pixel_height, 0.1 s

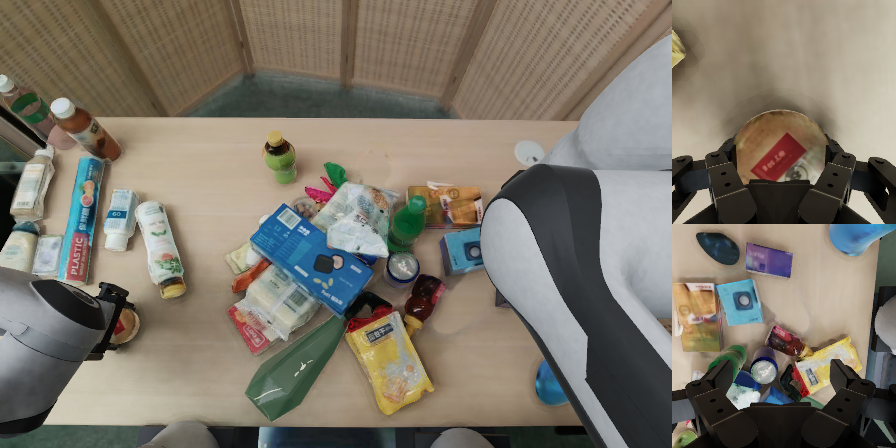R 233 493 154, 0 100 -4, -1 -4 -100, 85. L -431 779 84, 7 100 -1, -20 0 -98, 64. Camera 797, 0 93 36, 100 0 0

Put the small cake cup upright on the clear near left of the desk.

L121326018500500500460
